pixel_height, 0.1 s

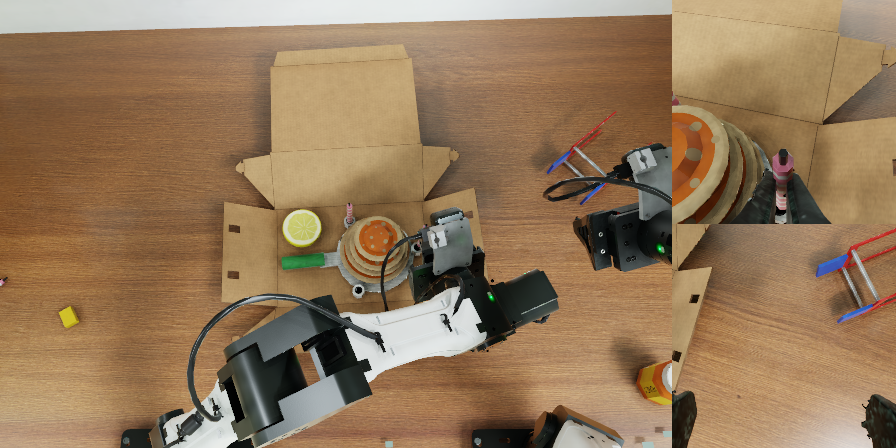R 324 661 261, -16 83 54, 96 2 26, 82. L 108 783 282, -25 48 84, 96 2 27, 7. Camera 867, -3 93 36, 100 3 0

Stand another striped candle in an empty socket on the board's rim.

R612219206500500500499 L425239083500499501493
